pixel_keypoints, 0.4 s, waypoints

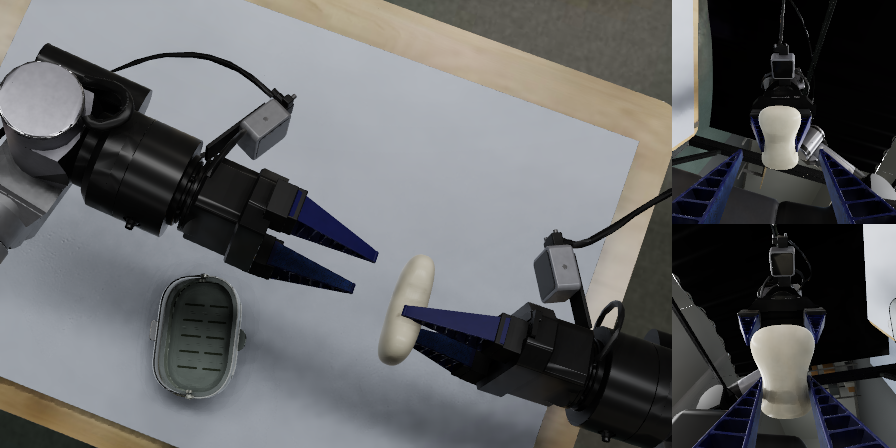R 59 80 856, -93 -37 -7, -22 36 91, 44. L 16 37 860, 93 37 7, 21 -37 -90, 78. Camera 1125, 0 -19 -98

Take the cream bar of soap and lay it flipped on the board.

R700720500579629507562655493 L441523502589576506558626500
